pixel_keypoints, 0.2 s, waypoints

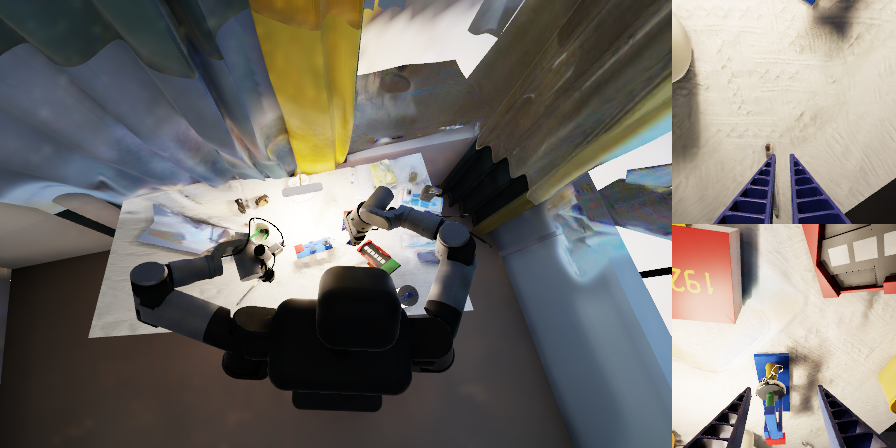R 39 50 1233, -26 36 90, 30 91 -28, 56. L -272 189 1206, 4 27 96, 73 65 -21, 14. Camera 1297, 1 -30 -95

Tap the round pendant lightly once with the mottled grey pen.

R522504500509505501516535498 L419570499432582498424570500
